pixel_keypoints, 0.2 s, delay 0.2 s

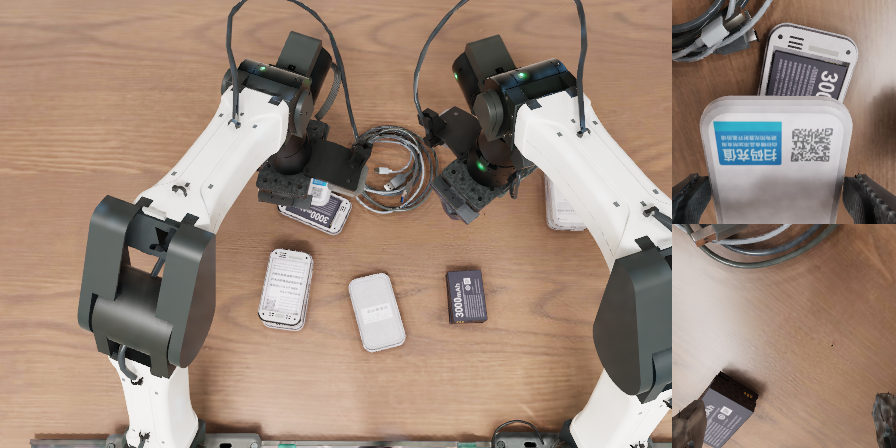R 182 -39 837, -3 36 93, 77 -59 25, 79. L -48 -63 874, 10 28 95, -23 94 -26, 60. Camera 890, -2 -33 -95

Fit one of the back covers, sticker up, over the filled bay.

R660389500615482504665418498 L471394546464483537484417540
